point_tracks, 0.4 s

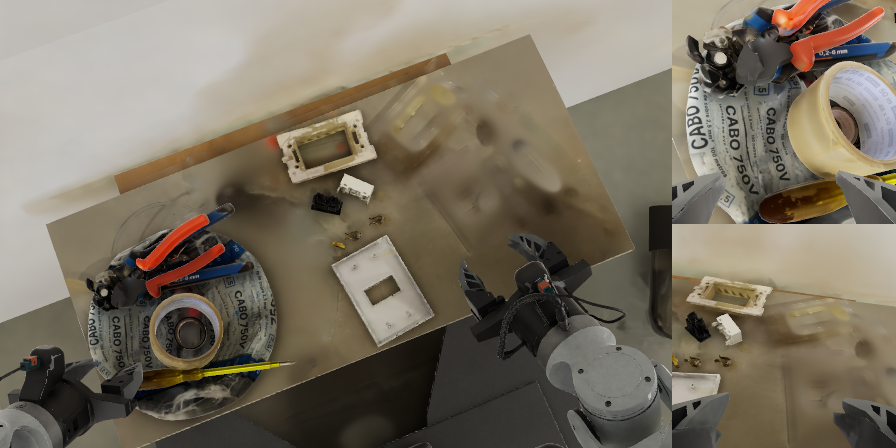R 185 40 1157, -39 -56 73, 87 -49 9, 60. L -268 172 1168, 31 -30 90, 95 2 -32, 59. Camera 1276, 0 -23 -97
0: (548.1, 322.6, 1.070)
1: (463.1, 275.1, 1.154)
2: (521.1, 241.4, 1.161)
10: (54.1, 416.2, 1.060)
11: (140.6, 370.7, 1.156)
12: (83.0, 366.1, 1.181)

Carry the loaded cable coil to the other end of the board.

0: (548.1, 322.6, 1.070)
1: (463.2, 275.0, 1.154)
2: (520.9, 241.5, 1.161)
10: (41.3, 417.6, 1.063)
11: (122.5, 359.1, 1.157)
12: (68.1, 371.8, 1.186)
